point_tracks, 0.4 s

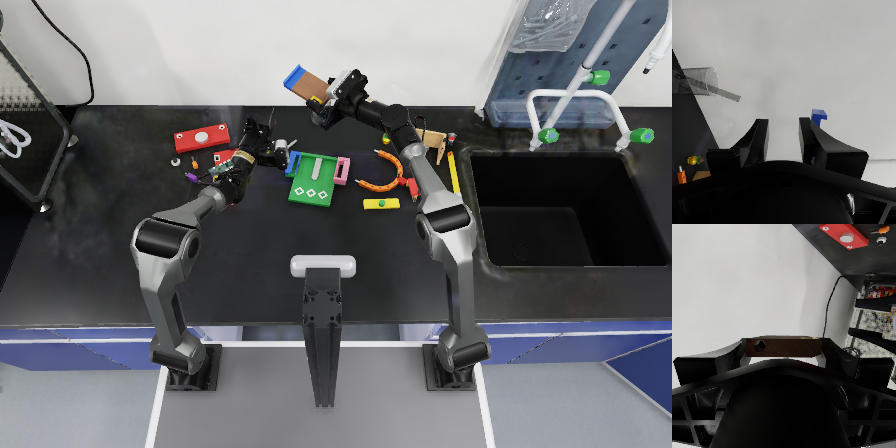R -32 -315 1000, -74 -45 50, -61 77 -22, 64. L -165 -265 1027, 33 -83 45, 0 -47 -88, 29. Camera 1038, 2 -50 -87
0: (361.1, 109.2, 0.940)
1: (333.2, 81.8, 1.009)
2: (311.8, 106.1, 0.991)
10: (249.3, 154.1, 0.974)
11: (268.2, 110.5, 1.006)
12: (271.1, 124.2, 1.049)

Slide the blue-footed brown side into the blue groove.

0: (360.8, 109.3, 0.943)
1: (327.7, 87.7, 1.007)
2: (316.7, 99.8, 0.996)
10: (257.5, 149.0, 0.959)
11: (280.2, 102.8, 0.971)
12: (282.7, 114.3, 1.016)
